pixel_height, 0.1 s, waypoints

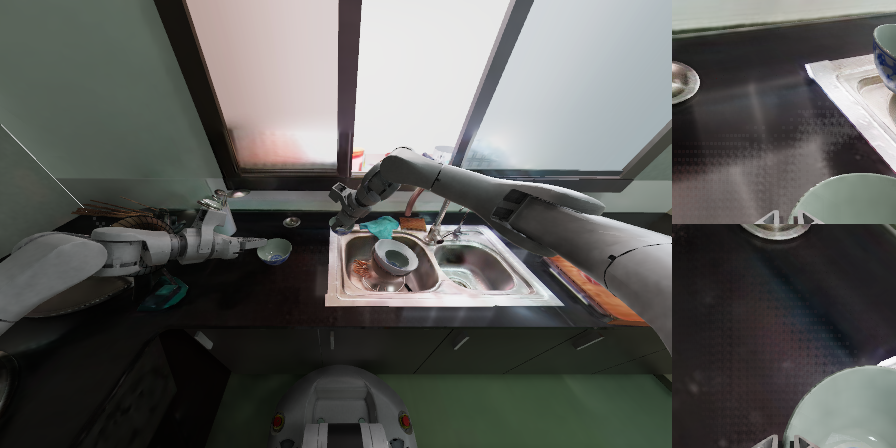R -6 490 599, -36 82 44, 62 -13 77, 3. L -255 455 475, 48 58 66, 87 -19 -46, 4. Base. Camera 615, 0 62 78, 100 0 0

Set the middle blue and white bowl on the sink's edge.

R332227121497500503497 L260243157500500499496 B499500500
